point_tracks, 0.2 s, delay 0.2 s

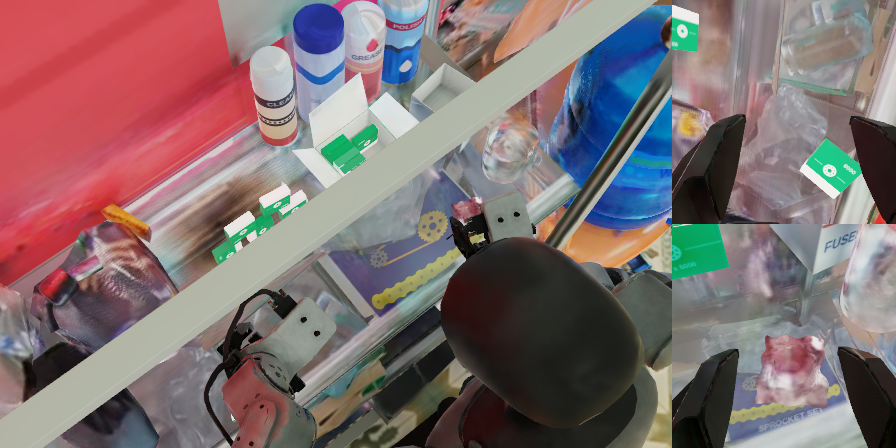R 182 -10 1010, -29 -57 76, 94 -31 13, 54. L -82 148 902, -4 -7 100, 69 72 7, 59. Camera 959, 0 -39 -92
0: (520.5, 273.5, 0.918)
1: (450.1, 224.8, 1.005)
2: (502.6, 207.2, 1.014)
10: (258.7, 379.0, 0.783)
11: (289.0, 375.8, 0.905)
12: (241.5, 327.1, 0.900)

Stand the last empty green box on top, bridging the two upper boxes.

0: (520.6, 273.4, 0.918)
1: (449.8, 224.9, 1.005)
2: (503.0, 207.1, 1.015)
10: (249.7, 380.7, 0.783)
11: (272.5, 407.9, 0.896)
12: (238.3, 347.3, 0.906)
